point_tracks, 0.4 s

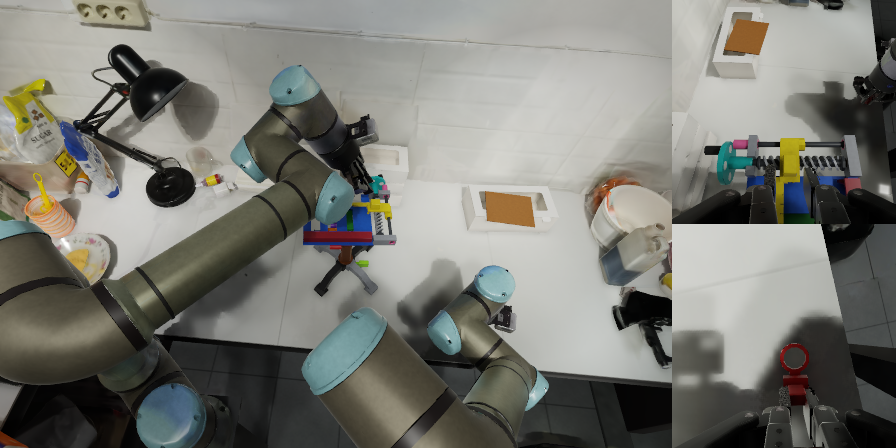R 330 292 1039, 5 57 82, -29 79 -53, 14. L 68 -88 886, 47 45 76, 4 85 -53, 25. Camera 1053, 2 -56 -83
0: (472.5, 318.1, 0.940)
1: (462.7, 329.2, 1.048)
2: (461.2, 341.3, 1.030)
10: (342.0, 153.3, 0.795)
11: (367.2, 193.0, 0.874)
12: (365.5, 176.9, 0.898)

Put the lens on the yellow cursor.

0: (484.1, 304.9, 0.872)
1: (472.2, 320.7, 0.976)
2: (471.3, 328.3, 0.965)
10: (342.0, 153.3, 0.795)
11: (367.1, 193.1, 0.874)
12: (365.5, 176.9, 0.898)
